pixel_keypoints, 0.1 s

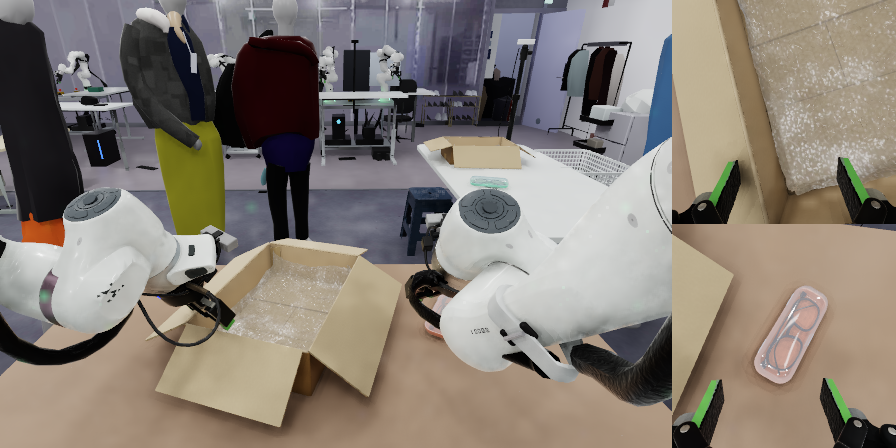R 210 146 747, 7 46 88, 100 -7 -5, 85. L -240 178 732, 17 61 78, 85 31 -43, 85. Camera 552, 0 -91 -41

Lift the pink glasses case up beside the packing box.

R608576524580603531633611503
